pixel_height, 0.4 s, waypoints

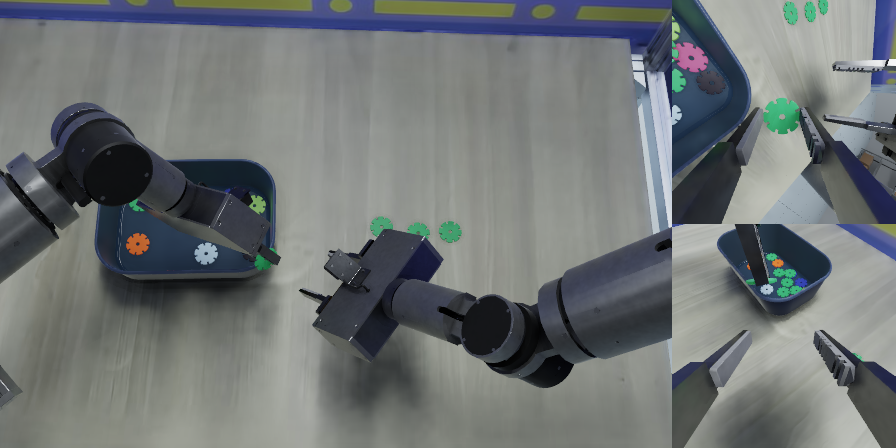R -16 921 301, -57 71 42, 58 -1 81, 54. L -95 919 329, 53 83 -13, 73 -54 -42, 32. Camera 1042, 0 93 37, 100 0 0

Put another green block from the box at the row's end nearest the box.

R310281121500494500501 L302277123499504495494
